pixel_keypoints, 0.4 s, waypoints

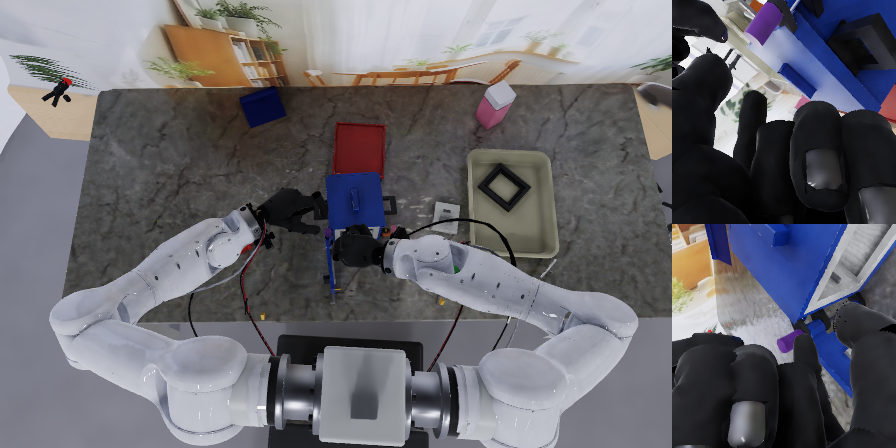R 38 38 1191, -10 -8 99, 96 25 12, 24, tips -9 -126 211, -1 -153 199, -25 -123 111, 3 -113 108, 6 -116 93. L -34 -4 1166, 88 47 7, 43 -85 29, 20, tips 19 140 195, 29 164 185, -4 137 98, 19 125 96, 23 129 78. Camera 1277, 0 -34 -94

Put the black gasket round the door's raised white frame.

R568503516547491514563512515t500500500i500501500 L440461500490484501481510499t501500500i500499500m500500500
